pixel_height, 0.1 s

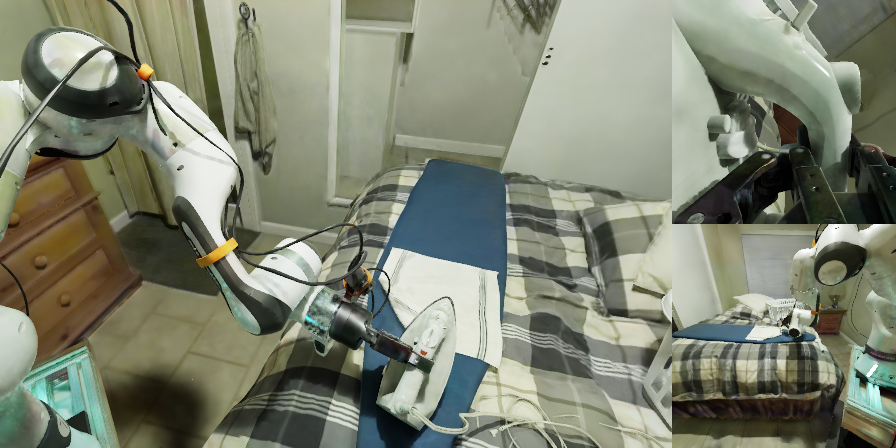R 162 525 323, 87 7 -49, -26 -78 -57, 27. Camera 714, 1 59 81, 100 -2 0

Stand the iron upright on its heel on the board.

R432354225521500477473
